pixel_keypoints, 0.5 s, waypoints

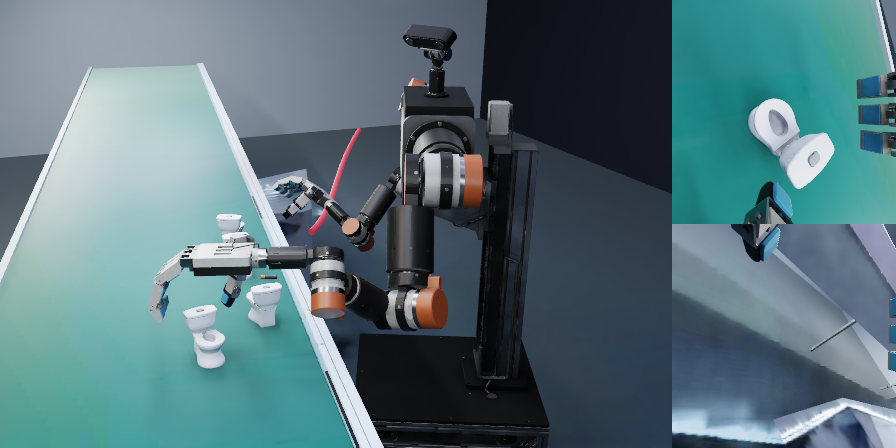R -179 -54 2833, -70 70 15, 10 30 -95, 142, tips -102 -34 149, -164 -200 127, -135 -219 125, -105 -237 123. L -274 169 1645, -8 95 30, -86 9 -51, 104, tips -104 47 144, -134 170 142, -104 185 141, -74 198 139. Base. Head 46 40. Camera 840, 0 -94 -34

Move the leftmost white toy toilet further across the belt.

R474444500 L373559505354641513389633499t502511496i521467500m521464499r519465497 B500500500
